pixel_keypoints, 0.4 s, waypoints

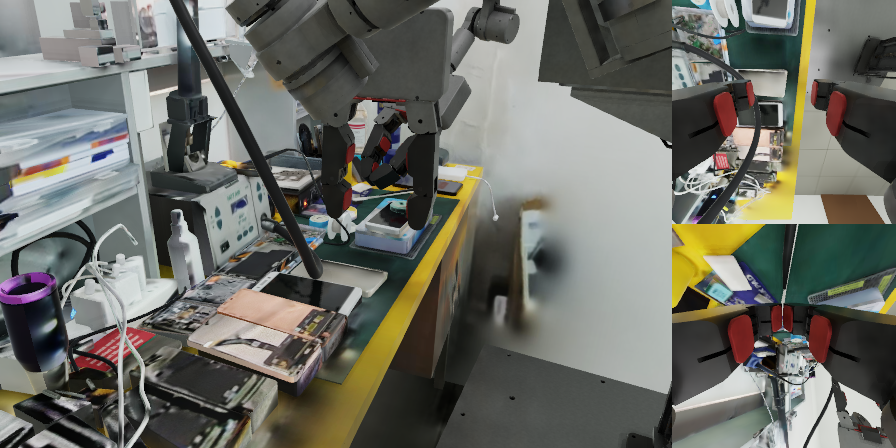R 81 -95 1204, -53 84 -13, 65 31 -70, 10. L 64 -20 822, 1 92 39, 92 15 -37, 106. Camera 438, 0 -92 -39

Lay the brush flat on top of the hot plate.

R564372501529434506543442497 L546363500582489501507472499
